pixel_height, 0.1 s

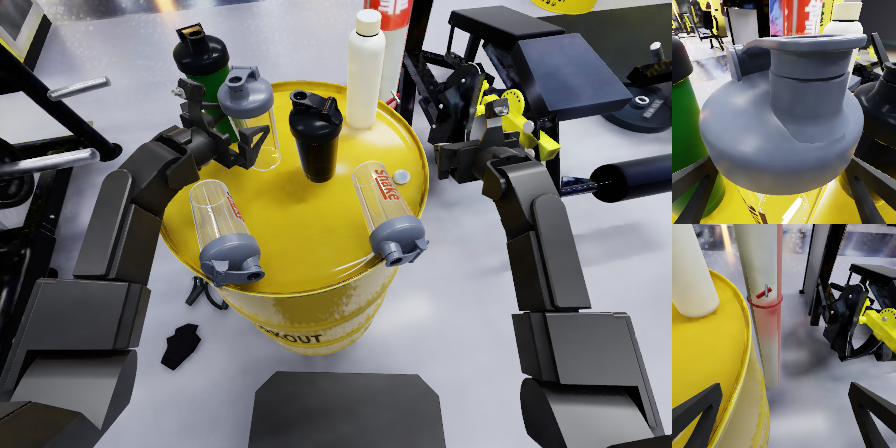R 247 429 436, -15 42 90, 98 -5 19, 99. L -173 376 448, 55 17 82, 83 1 -56, 99. Base. Camera 501, -1 86 51, 100 1 0

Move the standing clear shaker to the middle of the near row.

R445124103511487504500 L252115122499500499495 B500500500
